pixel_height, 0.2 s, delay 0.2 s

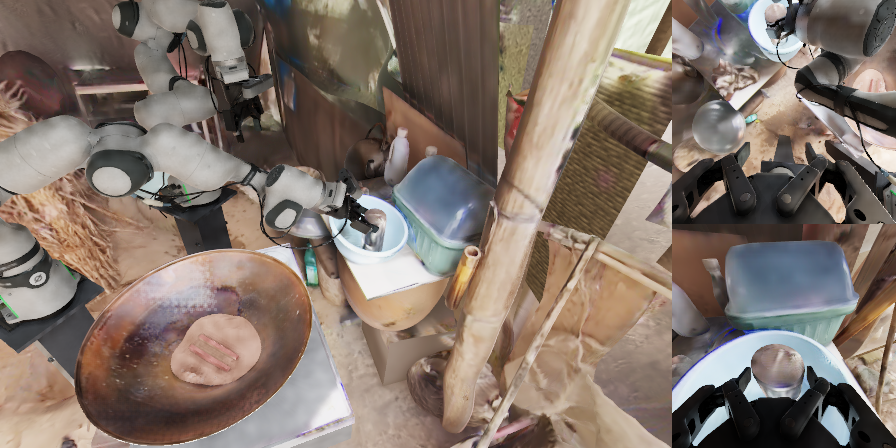R 113 681 860, 78 59 20, 25 0 -97, 89. L -260 471 1009, 13 99 -6, -42 0 -91, 89. Camera 907, 0 63 78, 100 0 0

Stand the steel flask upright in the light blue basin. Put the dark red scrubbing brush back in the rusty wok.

R358200315500500501500 L250137436500500500500
